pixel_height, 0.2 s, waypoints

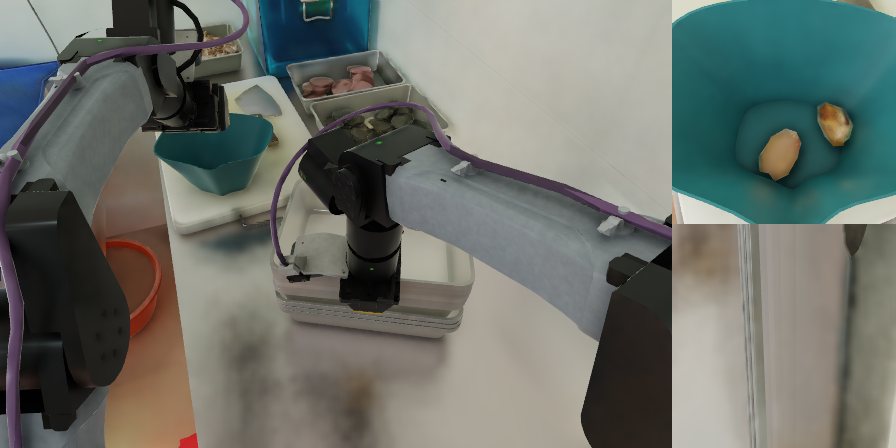R 41 486 350, 1 98 18, 12 -18 98, 12. L -207 362 576, -4 66 75, 100 0 5, 56. Camera 595, 0 71 70, 100 0 0

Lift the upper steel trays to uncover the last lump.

R366256166510499502488 L193114232500500500501
